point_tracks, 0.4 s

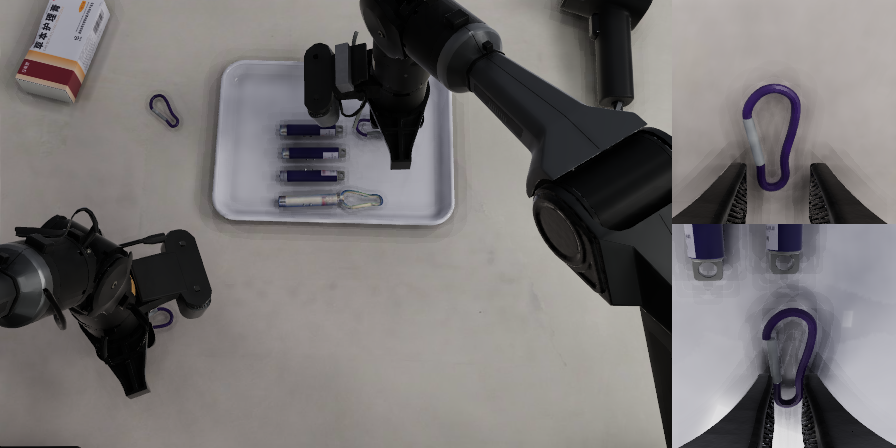R 62 -111 923, 1 34 94, -2 -94 34, 13. L -209 106 853, -3 34 94, 35 88 -31, 27. Camera 856, 1 -33 -94
0: (399.0, 67.1, 0.810)
1: (392.6, 136.9, 0.917)
2: (391.4, 109.9, 0.928)
10: (103.7, 297.5, 0.740)
11: (136.7, 349.8, 0.845)
12: (124.3, 307.2, 0.860)

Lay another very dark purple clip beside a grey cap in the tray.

0: (398.8, 65.5, 0.804)
1: (391.1, 133.0, 0.913)
2: (390.1, 110.3, 0.922)
10: (107.3, 296.4, 0.745)
11: (140.6, 347.9, 0.850)
12: (128.0, 304.6, 0.865)
